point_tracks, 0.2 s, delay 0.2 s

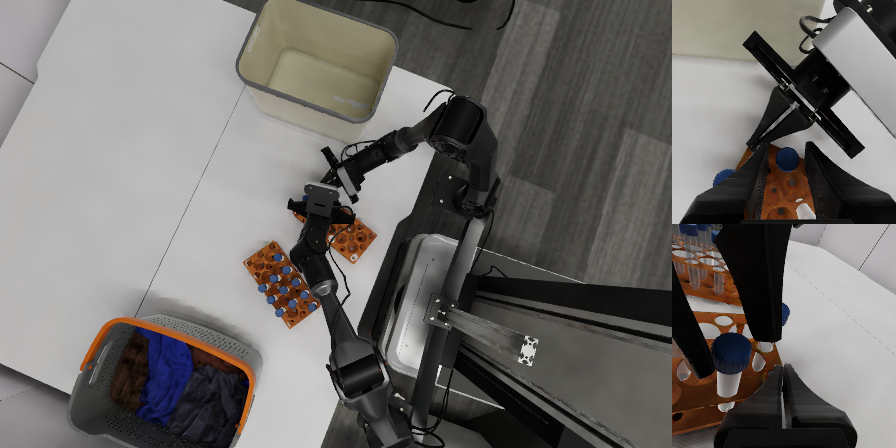R -47 -98 981, -84 43 34, -51 -84 -19, 0. L -24 -70 932, 14 -57 81, 97 24 0, 31. Camera 1033, 1 -12 -99
0: (356.7, 166.2, 0.940)
1: (320.3, 190.8, 0.983)
2: (316.5, 184.4, 0.979)
10: (318.1, 223.1, 0.834)
11: (336.3, 198.8, 0.932)
12: (317.0, 194.0, 0.932)

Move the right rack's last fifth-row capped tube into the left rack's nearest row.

0: (358.0, 167.1, 0.947)
1: (322.5, 191.7, 0.993)
2: (318.7, 185.4, 0.989)
10: (318.2, 223.8, 0.847)
11: (336.0, 200.0, 0.945)
12: (317.3, 195.4, 0.945)
